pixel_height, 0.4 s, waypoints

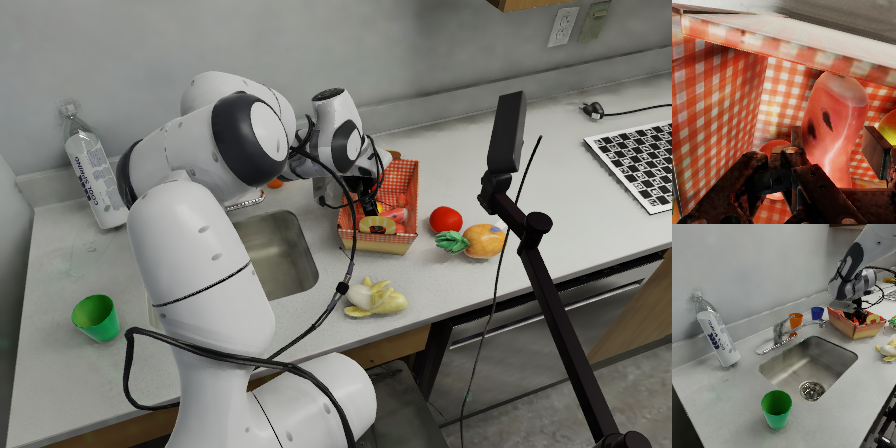R 94 837 786, 32 94 -11, -8 14 99, 48. Camera 881, 0 73 68, 100 0 0

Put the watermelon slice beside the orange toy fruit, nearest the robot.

R376220044500500500460
